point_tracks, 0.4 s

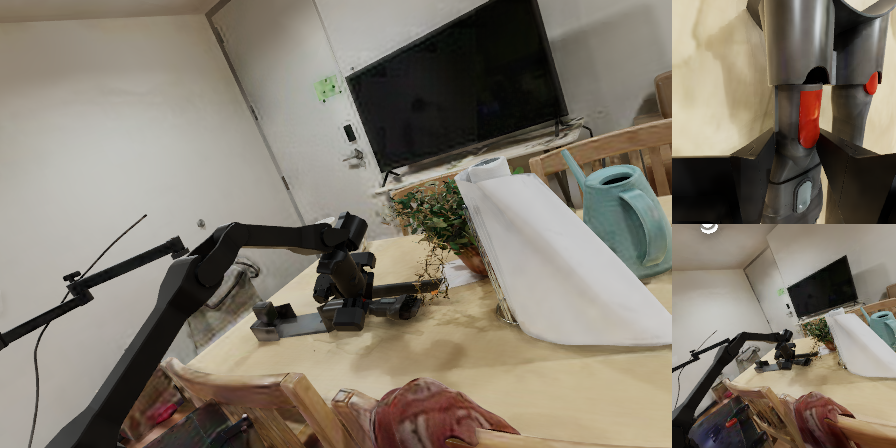R 70 188 927, 38 66 64, 21 -74 64, 30. Camera 437, -39 -89 -22
0: (347.5, 276.5, 0.850)
1: (365.1, 317.4, 0.911)
2: (368.8, 298.0, 0.943)

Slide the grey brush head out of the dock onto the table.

0: (350.3, 275.7, 0.844)
1: (368.6, 314.5, 0.909)
2: (371.3, 299.2, 0.934)
